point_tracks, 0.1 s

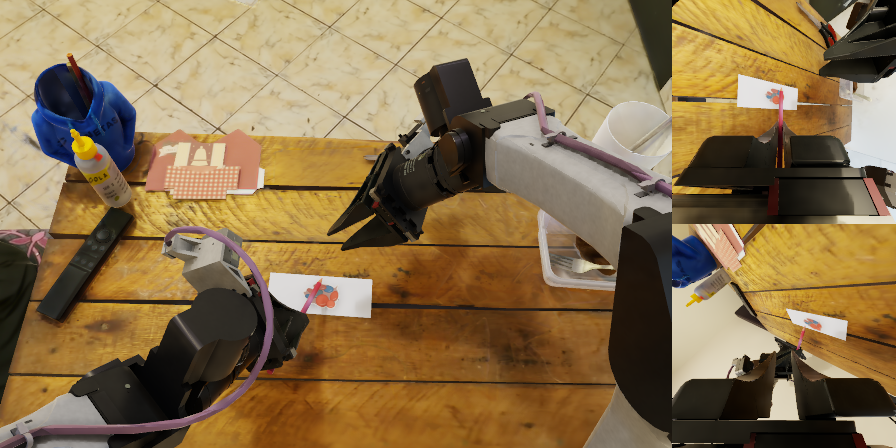R 10 10 665, -70 32 64, 64 68 36, 24. L -48 114 658, 42 -38 83, 81 -27 -53, 6. Camera 698, 1 -47 -88
0: (423.5, 198.2, 0.588)
1: (333.1, 220.2, 0.657)
2: (355.8, 244.4, 0.673)
10: (240.2, 379.1, 0.558)
11: (304.5, 316.4, 0.651)
12: (288.0, 320.2, 0.664)

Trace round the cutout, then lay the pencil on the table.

0: (434.0, 205.3, 0.583)
1: (345.9, 221.6, 0.660)
2: (370.9, 239.6, 0.681)
10: (238.4, 353.0, 0.529)
11: (301.4, 291.5, 0.624)
12: (289.8, 298.4, 0.635)
